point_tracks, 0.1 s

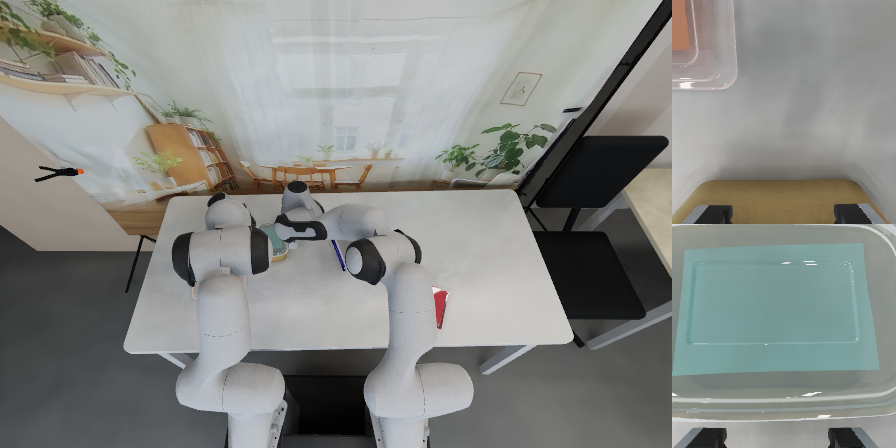R -190 40 1413, -20 60 78, -18 -80 57, 48. L -331 63 1398, 24 51 83, -19 -81 55, 47. Camera 1255, -1 -57 -82
0: (292.2, 215.7, 1.320)
1: (289.9, 240.9, 1.393)
2: (288.2, 227.2, 1.432)
10: (239.1, 224.4, 1.299)
11: (252.8, 232.7, 1.416)
12: (253.9, 246.7, 1.379)

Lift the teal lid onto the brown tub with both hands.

0: (289.5, 216.7, 1.324)
1: (286.8, 241.9, 1.398)
2: (284.9, 227.6, 1.437)
10: (243.2, 225.4, 1.310)
11: (256.9, 233.5, 1.427)
12: (258.0, 247.5, 1.389)
